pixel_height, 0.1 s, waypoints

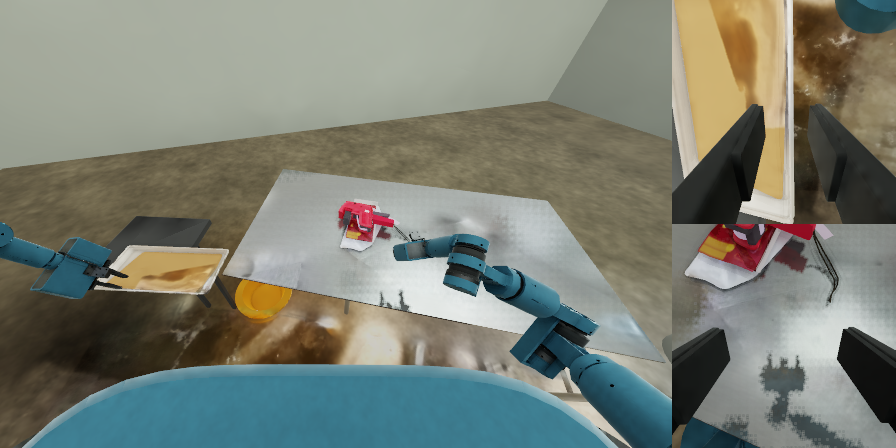R 235 571 458, -10 81 58, 98 0 17, 71. L -661 628 378, 27 94 22, -5 24 -97, 28. Base. Head 0 45. Camera 709, 1 70 71, 100 -1 0

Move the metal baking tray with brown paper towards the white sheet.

R407251140500501500501 L138290031499502500499 B500500500 E500498
